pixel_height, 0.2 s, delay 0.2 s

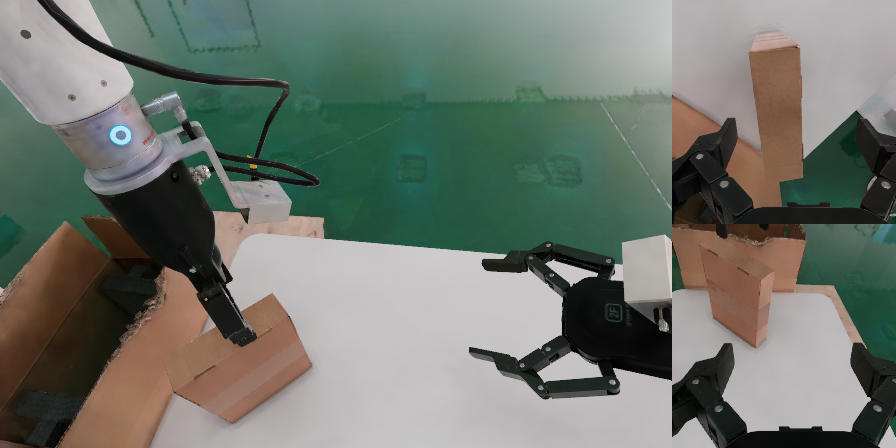R 113 360 176, -83 40 38, 35 -17 92, 95. L -171 397 203, 5 100 -6, 50 -8 -86, 95. Camera 700, -8 76 65, 99 11 0

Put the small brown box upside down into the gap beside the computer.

R470307329499499497500 L230313294497496514500
